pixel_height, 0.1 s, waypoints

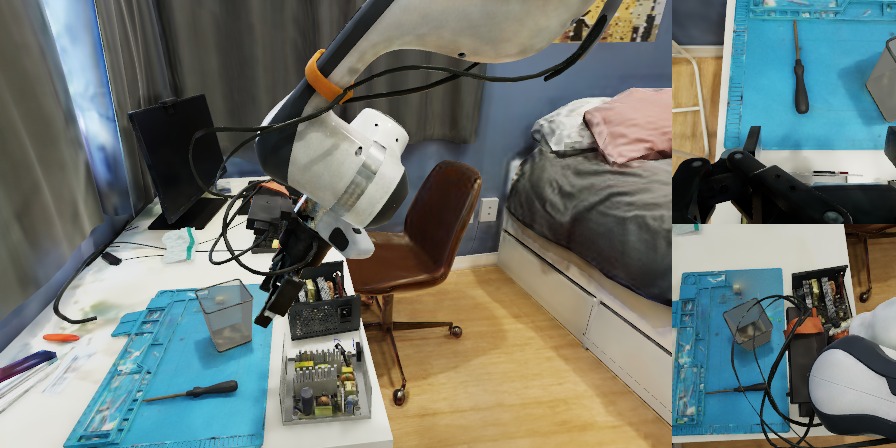R -128 361 504, -57 82 -6, -10 1 99, 84. Camera 535, -1 40 92, 100 2 0

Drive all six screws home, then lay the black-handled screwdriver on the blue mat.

done
